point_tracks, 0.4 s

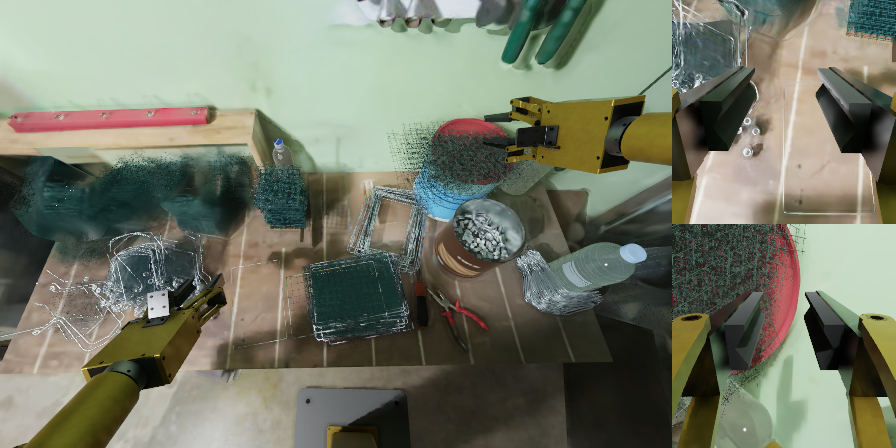R 298 -179 524, -13 -35 93, -14 -92 -37, 29. L -246 112 515, -9 -24 97, 99 -16 5, 42. Camera 663, -2 -42 -91
0: (545.6, 132.3, 0.413)
1: (492.1, 142.9, 0.533)
2: (493.9, 115.7, 0.515)
10: (173.0, 321.0, 0.399)
11: (220.8, 281.0, 0.517)
12: (187.1, 286.8, 0.514)

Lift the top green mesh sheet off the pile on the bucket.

0: (544.3, 134.3, 0.416)
1: (491.4, 144.6, 0.537)
2: (493.2, 117.4, 0.519)
10: (173.1, 321.8, 0.401)
11: (221.3, 281.8, 0.519)
12: (186.6, 287.8, 0.516)
